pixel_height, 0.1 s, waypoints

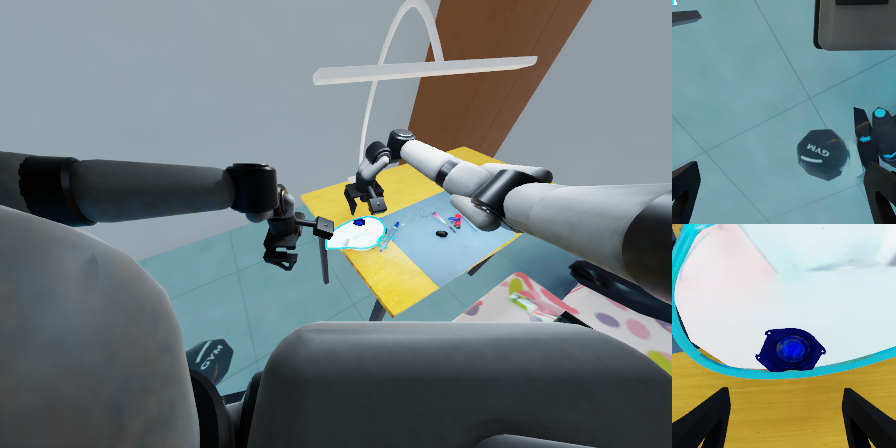R 84 417 471, -1 100 0, -96 -1 -29, 60. L -115 390 283, 0 100 0, -2 0 -100, 89. Base. Camera 479, 0 72 70, 100 0 0

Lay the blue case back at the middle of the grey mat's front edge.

R361212052502499499501 L291251090501499500500 B500500500
